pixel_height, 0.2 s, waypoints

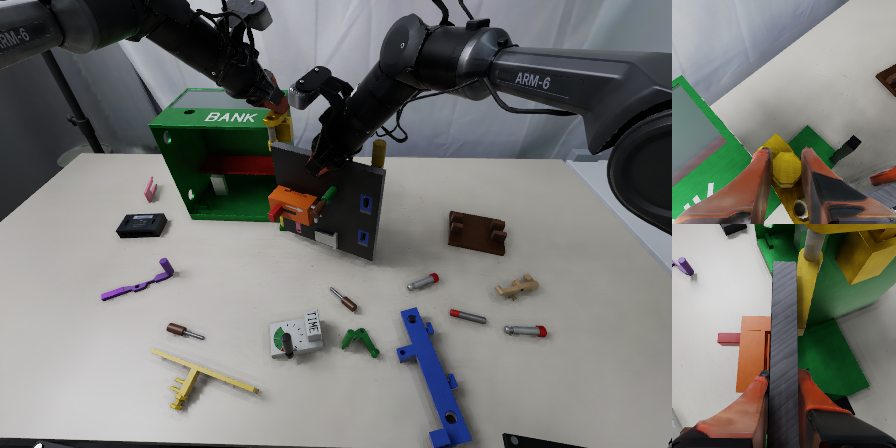R -31 276 423, -54 80 26, 44 0 90, 16. L -100 207 506, 50 70 50, 69 3 -73, 18. Camera 481, 0 70 72, 100 0 0

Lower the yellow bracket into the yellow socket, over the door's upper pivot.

R317164205500500500484 L276090291499500500482
